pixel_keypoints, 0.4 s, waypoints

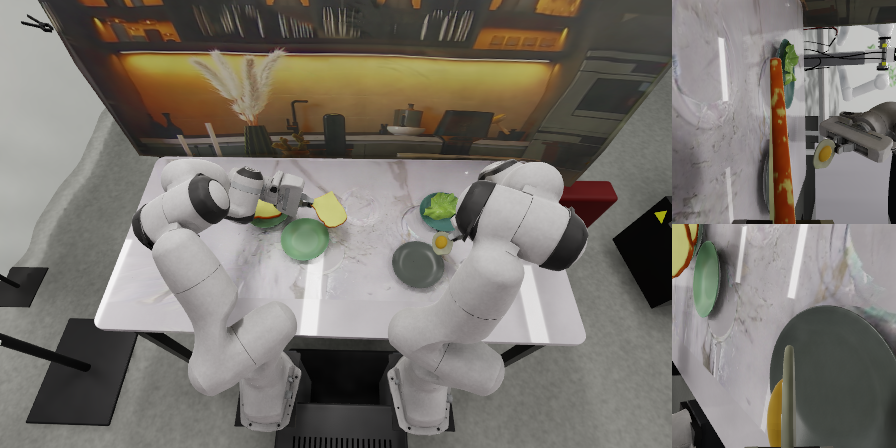R 380 44 1184, -75 49 45, 63 29 72, 4. L -91 -73 1280, 95 30 7, 22 -48 -85, 8. Camera 1183, -2 -53 -85

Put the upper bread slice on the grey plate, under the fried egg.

R650493503615520505617522499 L462455489495476483493483491
